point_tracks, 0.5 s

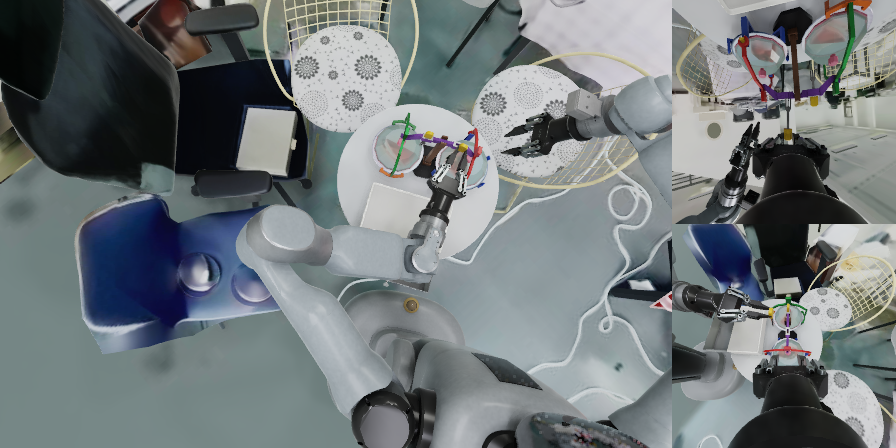R 420 -197 902, -40 2 91, 25 -96 13, 44. L 301 -177 881, 41 -89 19, -91 -42 -3, 19. Camera 1141, 0 -12 -99
0: (552.6, 131.9, 0.792)
1: (504.1, 156.2, 0.898)
2: (509.1, 132.0, 0.906)
10: (443.7, 194.4, 0.858)
11: (453.8, 147.1, 0.880)
12: (468.5, 154.0, 0.881)

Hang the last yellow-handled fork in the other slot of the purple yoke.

0: (552.6, 131.9, 0.792)
1: (504.1, 156.4, 0.897)
2: (509.1, 131.8, 0.906)
10: (455.1, 185.3, 0.858)
11: (464.6, 137.5, 0.875)
12: (472.6, 140.1, 0.875)
